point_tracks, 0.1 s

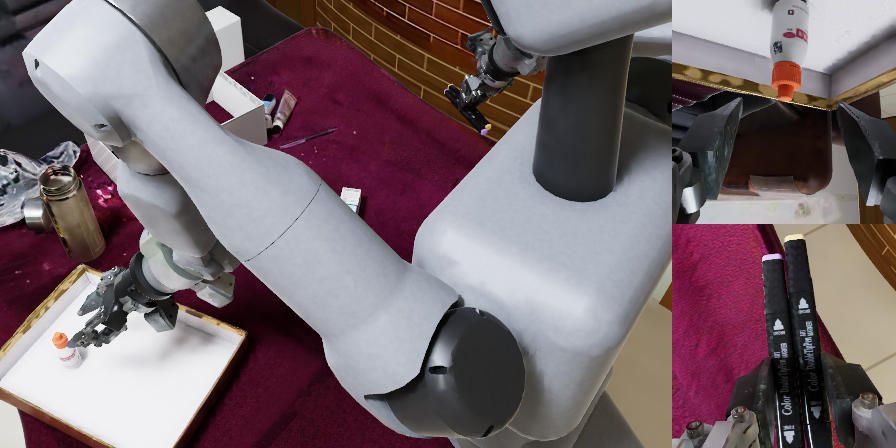R 259 -232 1329, -19 28 94, 91 -30 27, 29. L -365 146 956, -73 45 51, -2 74 -67, 53. Camera 899, 0 -68 -74
0: (492.6, 76.0, 1.216)
1: (457.0, 108.9, 1.322)
2: (478.5, 102.6, 1.335)
10: (126.4, 293.7, 0.895)
11: (70.5, 349.7, 0.932)
12: (84.8, 306.3, 0.981)

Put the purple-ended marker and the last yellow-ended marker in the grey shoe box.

0: (492.0, 75.6, 1.214)
1: (462.5, 106.6, 1.324)
2: (471.2, 104.0, 1.329)
10: (126.2, 293.5, 0.895)
11: (70.3, 349.8, 0.932)
12: (84.7, 306.2, 0.981)
